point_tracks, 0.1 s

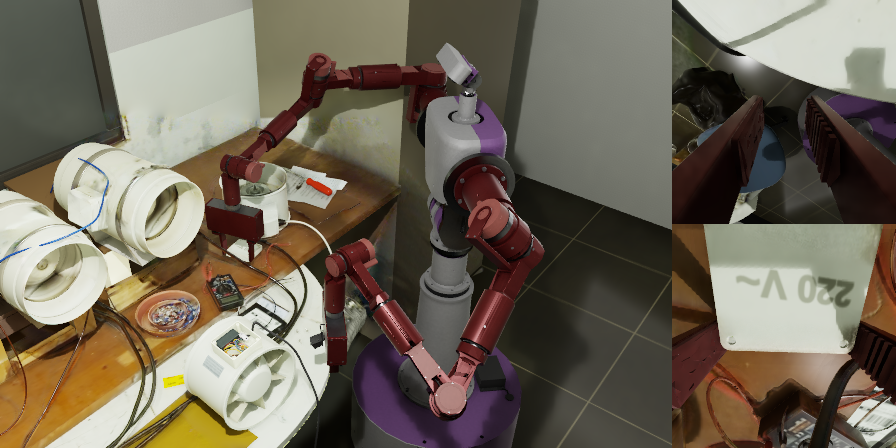R -283 83 1998, 0 82 58, 92 22 -32, 80. L -6 331 1649, -2 82 57, -9 -57 82, 26. Camera 1235, 0 -83 -56
0: (234.5, 218.7, 1.929)
1: (223.2, 248.7, 2.014)
2: (253.4, 256.9, 1.982)
10: (334.1, 325.8, 1.580)
11: (332.5, 355.7, 1.668)
12: (334.2, 369.9, 1.630)

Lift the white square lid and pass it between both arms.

0: (233.9, 214.3, 1.921)
1: (228.6, 246.4, 1.999)
2: (246.5, 251.2, 1.980)
10: (334.0, 325.8, 1.580)
11: (332.5, 355.7, 1.668)
12: (334.1, 369.8, 1.630)
